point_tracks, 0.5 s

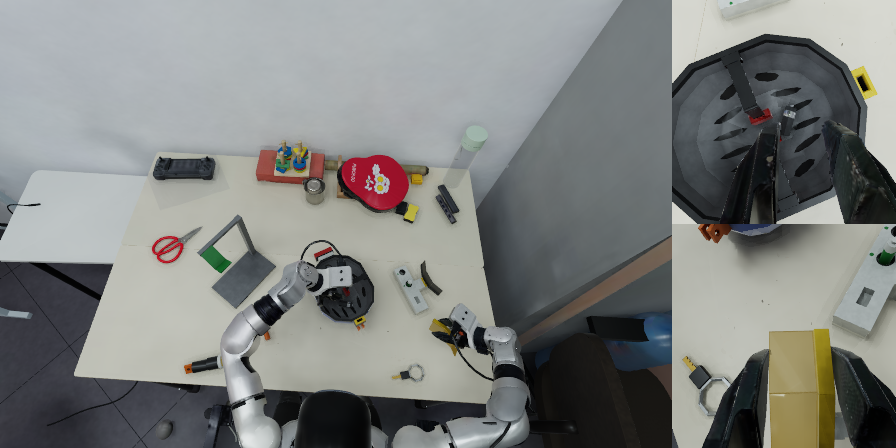R 274 278 944, -68 2 73, 56 -62 55, 36. L 13 179 934, 60 37 71, 3 87 -49, 26. Camera 1061, 2 -49 -87
0: (483.0, 337.3, 0.856)
1: (434.4, 336.1, 0.929)
2: (442.8, 319.9, 0.959)
10: (311.5, 279.7, 0.849)
11: (341.3, 300.0, 0.923)
12: (340.6, 283.3, 0.945)

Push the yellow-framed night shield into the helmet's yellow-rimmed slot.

0: (474.6, 319.5, 0.864)
1: (426.0, 309.0, 0.929)
2: (433.2, 300.1, 0.954)
10: (314.9, 289.0, 0.850)
11: (352.8, 298.6, 0.918)
12: (349.0, 282.3, 0.938)
